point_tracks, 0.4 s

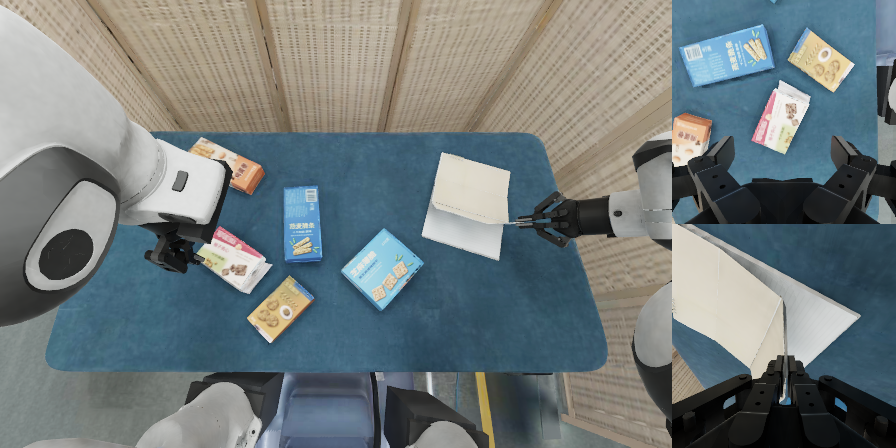R 460 -4 674, -56 9 82, 5 100 -7, 4. L -207 11 443, -1 32 95, -15 93 -32, 85. Camera 748, 0 -35 -94
0: (590.8, 216.9, 0.576)
1: (525.2, 217.3, 0.675)
2: (526.1, 227.1, 0.674)
10: (162.3, 200.3, 0.329)
11: (195.8, 262.9, 0.426)
12: (215.8, 200.7, 0.460)

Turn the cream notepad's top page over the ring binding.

0: (612.4, 239.3, 0.537)
1: (539.3, 239.3, 0.636)
2: (540.6, 248.2, 0.633)
